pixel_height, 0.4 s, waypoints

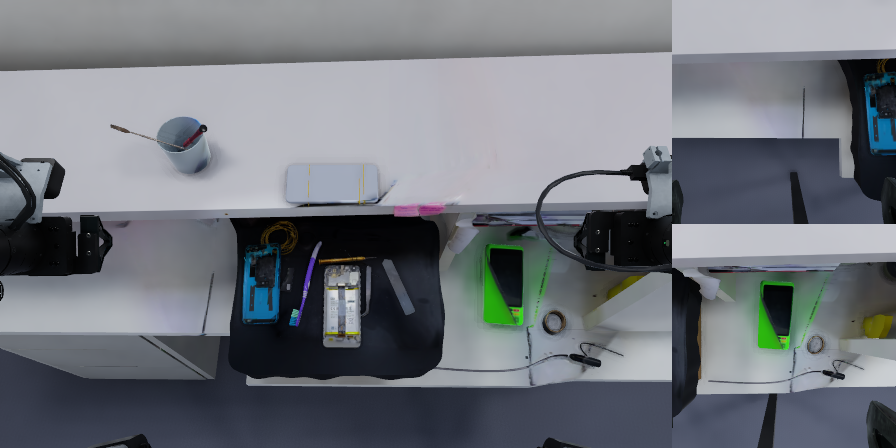R 349 549 259, -1 89 45, 100 2 -2, 98. L -361 540 262, -2 87 49, 100 1 0, 98. Camera 1014, -2 89 46, 100 2 0

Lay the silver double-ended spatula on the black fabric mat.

L072237471505493496437
